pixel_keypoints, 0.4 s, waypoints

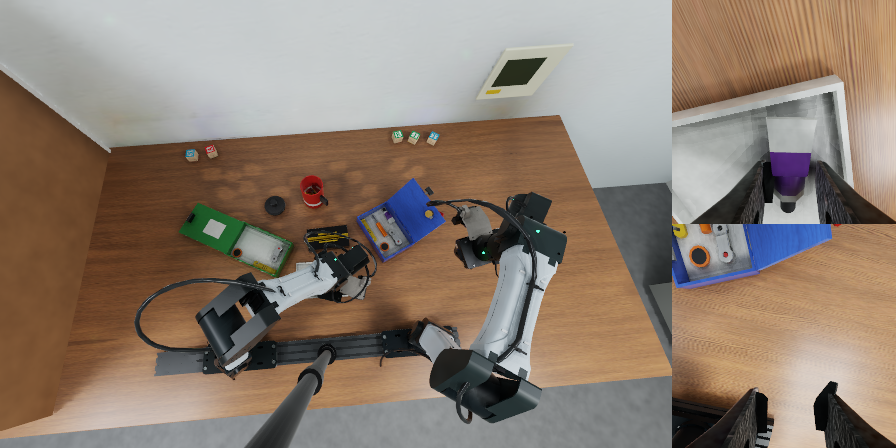R 319 65 700, -5 14 99, 96 -28 9, 38. L -10 191 865, 0 35 94, -21 92 -34, 31. Camera 896, -1 -34 -94

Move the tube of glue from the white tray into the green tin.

R657534500618543501637535500 L496582500495602502499582498
